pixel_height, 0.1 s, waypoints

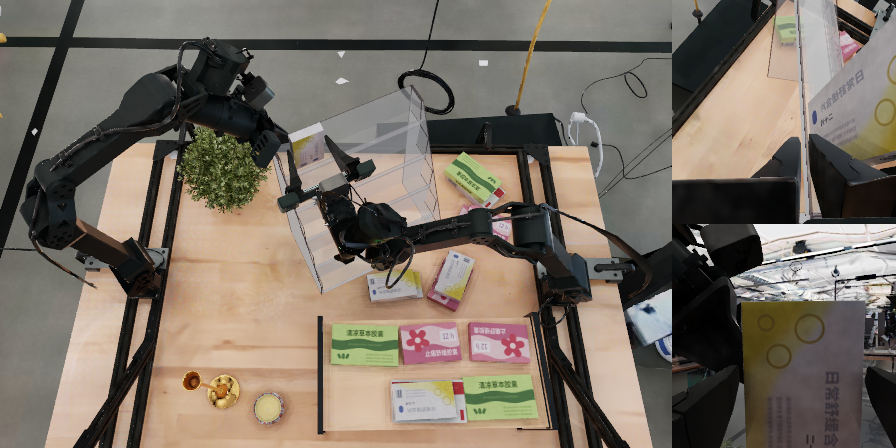R -54 728 458, -41 -28 87, 90 1 43, 67. L -100 735 489, 71 69 13, 42 -27 -87, 3. Camera 1058, -1 92 40, 100 1 0

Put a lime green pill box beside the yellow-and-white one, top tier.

R315169330500500500501 L285137323501499500497
